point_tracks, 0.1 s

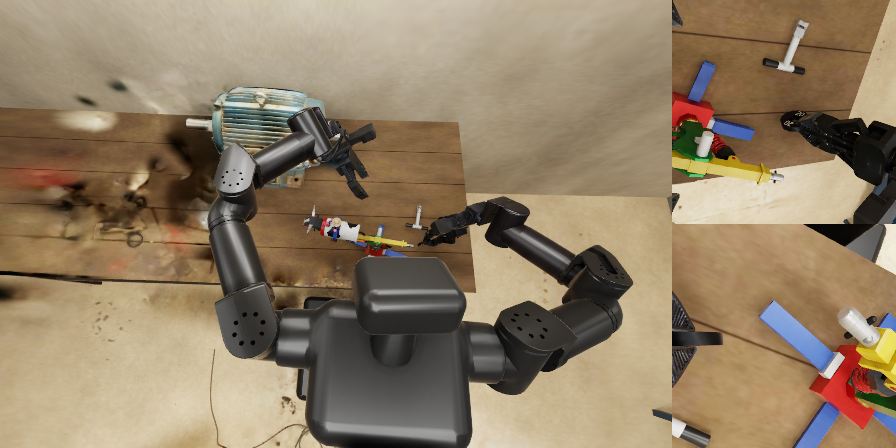R 354 63 1111, -34 39 85, -33 -90 28, 10. L 107 -114 988, 56 61 57, -8 72 -69, 103. Camera 1179, 0 -29 -96
0: (449.8, 228.6, 1.009)
1: (430.3, 244.1, 1.107)
2: (426.9, 236.9, 1.115)
10: (348.7, 164.9, 0.920)
11: (367.5, 202.4, 0.945)
12: (367.4, 179.4, 1.030)

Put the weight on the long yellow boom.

0: (446.5, 226.4, 0.977)
1: (430.1, 242.4, 1.079)
2: (426.8, 238.0, 1.084)
10: (348.7, 164.9, 0.919)
11: (367.5, 202.4, 0.945)
12: (367.4, 179.4, 1.030)
